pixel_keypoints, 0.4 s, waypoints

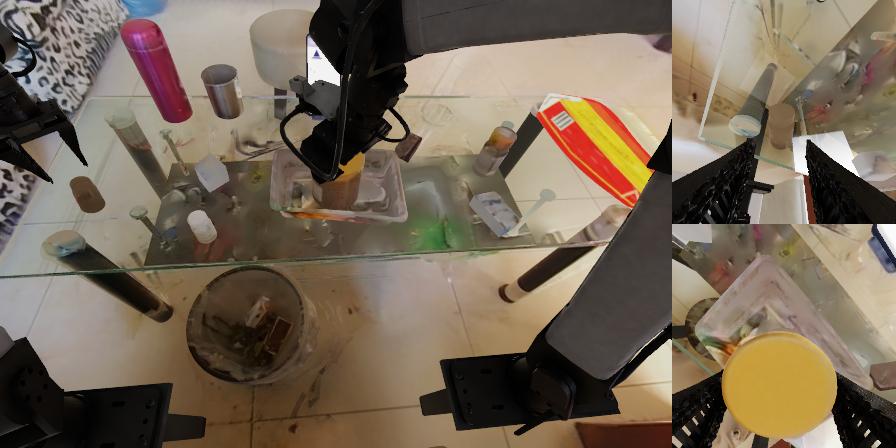R 1 -102 512, -26 37 89, 65 -62 44, 89. L -448 -93 513, 12 70 71, 75 -54 40, 54. Camera 458, 4 -55 -84

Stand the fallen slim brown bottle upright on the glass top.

R528303439481414454521366450 L166308500252401498207430502
